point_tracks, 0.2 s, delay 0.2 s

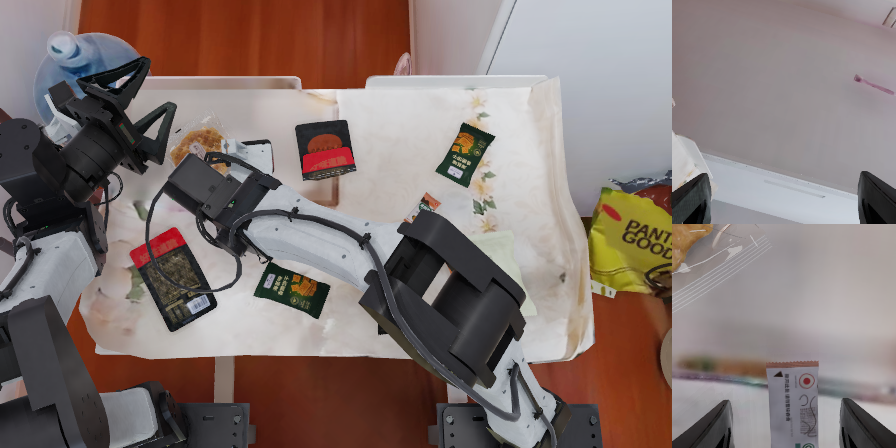R -107 -16 890, -3 -10 99, 99 -12 2, 52. L -222 -163 761, 52 -76 38, -17 -52 -84, 74. Camera 864, -1 -32 -95
0: (252.4, 220.6, 0.771)
1: (235.7, 215.9, 0.889)
2: (286.3, 210.0, 0.891)
10: (86.6, 161.9, 0.716)
11: (136.3, 61.4, 0.721)
12: (168.2, 116.0, 0.800)

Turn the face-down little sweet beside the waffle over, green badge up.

0: (255.2, 217.9, 0.785)
1: (238.8, 214.1, 0.904)
2: (288.3, 208.1, 0.905)
10: (86.7, 162.0, 0.716)
11: (136.3, 61.4, 0.721)
12: (168.3, 116.1, 0.800)
